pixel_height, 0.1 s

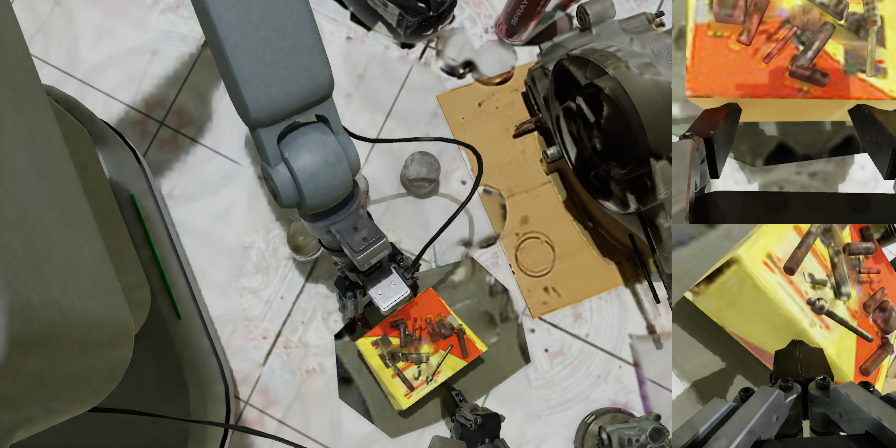R 143 940 -65, -30 72 63, 20 -59 78, 0. L 78 943 29, 36 79 -50, -81 -1 -59, 70. Camera 1018, 0 99 16, 100 0 0

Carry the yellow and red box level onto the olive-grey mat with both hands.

R435374075503498502501 L400324080497501498501
